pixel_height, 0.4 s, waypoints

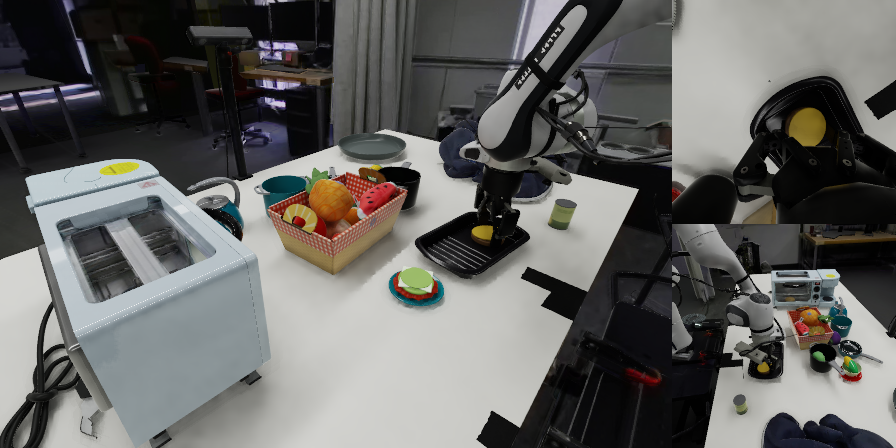R 336 423 656, 1 100 -1, 6 -1 -100, 68. Camera 435, 0 51 86, 100 1 0

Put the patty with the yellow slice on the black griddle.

R487237011500500500460
